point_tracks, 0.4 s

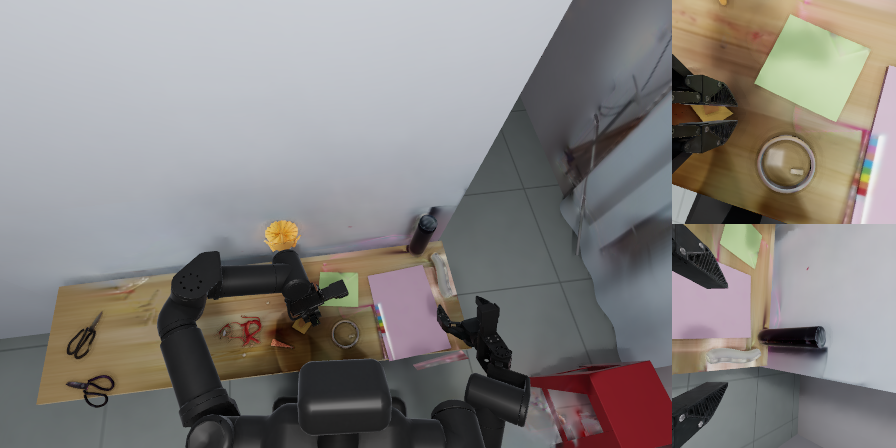R 354 219 1151, -18 -47 87, 98 -19 10, 108. L -72 306 1295, 8 44 89, 39 81 -43, 20. Camera 1353, -1 -44 -90
0: (477.3, 327.4, 1.047)
1: (436.3, 303.6, 1.145)
2: (477.8, 294.2, 1.157)
10: (309.1, 308.2, 1.187)
11: (316.5, 322.9, 1.286)
12: (312.0, 311.8, 1.303)

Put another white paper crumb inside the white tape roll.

10: (276.8, 295.7, 1.208)
11: (285.4, 310.9, 1.307)
12: (280.3, 300.1, 1.324)
